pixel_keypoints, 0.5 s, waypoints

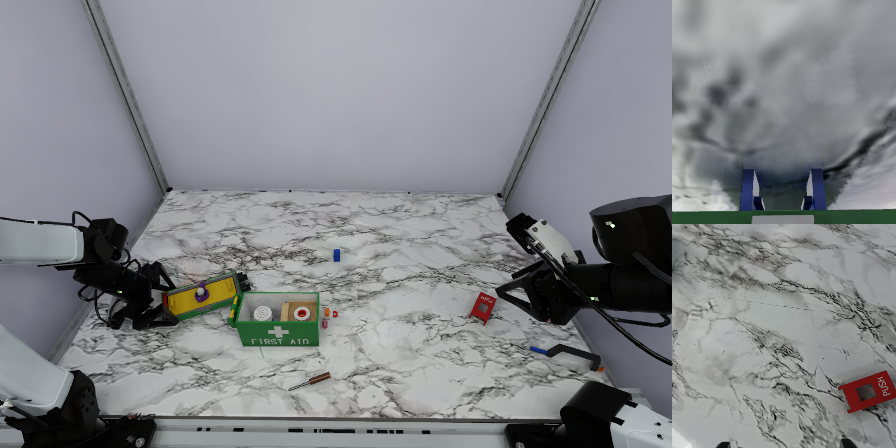R 279 97 519, -45 15 88, 80 -38 47, 44. L -366 178 728, 45 53 72, -41 -60 69, 94. Camera 643, 1 -76 -65

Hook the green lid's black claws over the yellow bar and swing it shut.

R761593500662607498686577502 L288587501337603477338636526
